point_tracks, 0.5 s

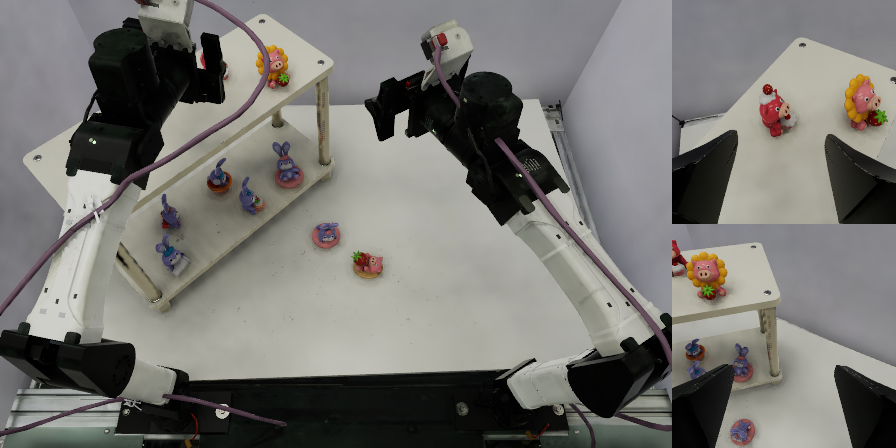R 92 -200 740, -50 -69 52, 86 -44 25, 82. L -211 -249 742, 19 -76 62, 98 21 -4, 73. Camera 952, 0 -51 -86
0: (446.4, 139.6, 0.678)
1: (368.4, 104.6, 0.727)
2: (424.8, 79.3, 0.753)
10: (164.4, 108.4, 0.668)
11: (226.1, 65.5, 0.741)
12: (166.7, 53.6, 0.744)

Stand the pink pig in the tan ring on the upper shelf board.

0: (446.4, 139.6, 0.678)
1: (368.1, 104.5, 0.727)
2: (425.0, 79.1, 0.753)
10: (220.7, 175.5, 0.675)
11: (297.1, 140.5, 0.735)
12: (238.9, 111.5, 0.751)
